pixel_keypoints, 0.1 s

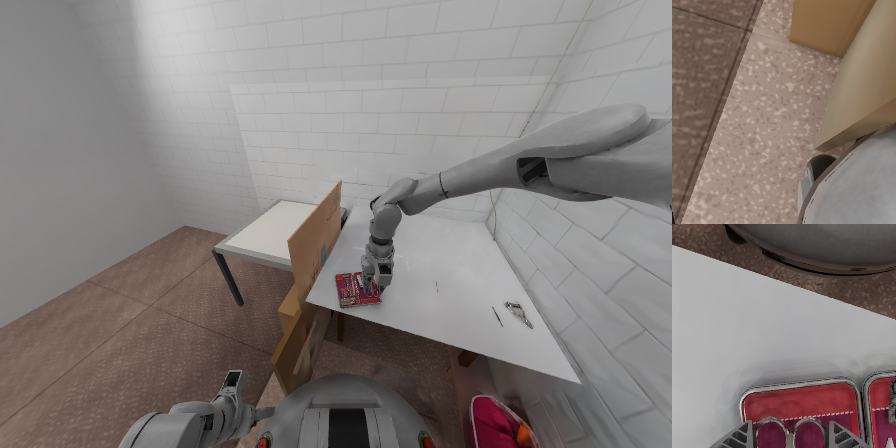R 135 244 683, 1 83 56, -100 2 0, 36. L -262 590 593, 3 65 76, 100 -3 -2, 119. Base. Camera 626, 0 -84 -55

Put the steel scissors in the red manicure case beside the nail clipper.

R539566499543600499530600499 L401786500 B500500500
